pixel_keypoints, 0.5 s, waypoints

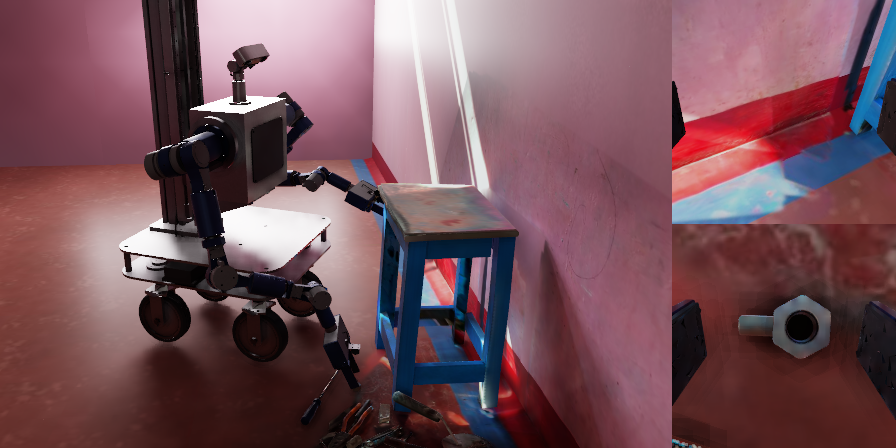R 53 451 1913, 38 87 32, -5 36 -93, 67. L 211 -42 2317, 86 47 -17, -35 31 -88, 86. Camera 567, 0 -94 -34

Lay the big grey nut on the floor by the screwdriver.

R492636483509671488507701478 L529459500554489500562476500
